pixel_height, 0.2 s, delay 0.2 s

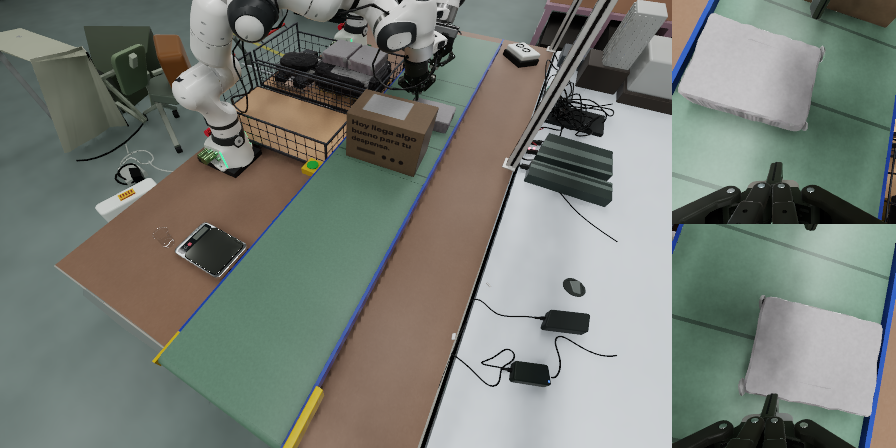R 288 621 1047, 24 95 20, 95 -19 -24, 0. L 371 621 1213, -25 91 -33, -96 -19 21, 0. Camera 872, -1 80 60, 100 1 0

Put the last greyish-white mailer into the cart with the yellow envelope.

R427107237497526499500 L443084239500527507499
